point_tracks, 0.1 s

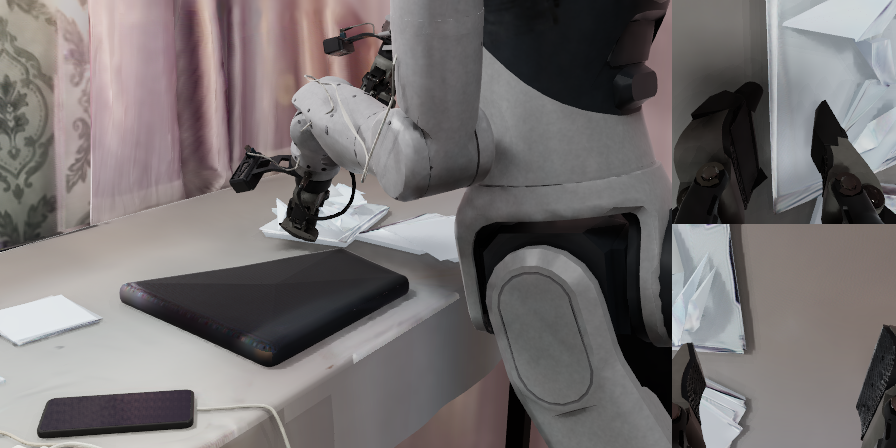R 57 -207 1635, -40 87 29, 36 -14 92, 88. L -52 3 1413, -15 63 76, 34 -69 64, 25. Camera 451, 0 -96 -30
0: (393.3, 55.5, 1.601)
1: (356.7, 114.9, 1.585)
2: (375.5, 113.7, 1.685)
10: (314.1, 176.3, 1.322)
11: (309.1, 216.3, 1.428)
12: (299.3, 235.3, 1.399)

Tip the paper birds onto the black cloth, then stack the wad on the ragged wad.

0: (393.3, 55.6, 1.601)
1: (356.8, 114.9, 1.585)
2: (375.6, 113.8, 1.685)
10: (314.0, 179.4, 1.323)
11: (309.0, 219.1, 1.429)
12: (299.3, 238.1, 1.400)
